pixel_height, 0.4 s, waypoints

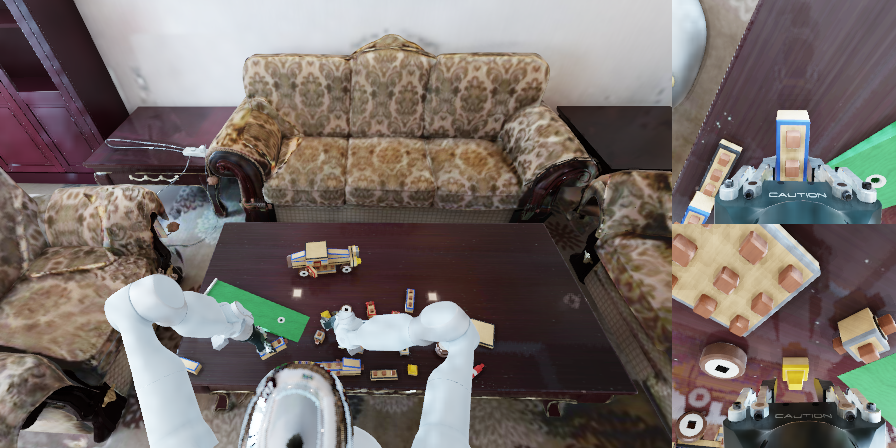R -64 1225 700, -32 72 62, -89 0 -45, 43. L -259 1197 558, 34 93 13, -46 4 88, 31. Camera 1262, -2 71 70, 100 3 0

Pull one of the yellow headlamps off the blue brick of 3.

R328316037500500500501 L270355032501501510469
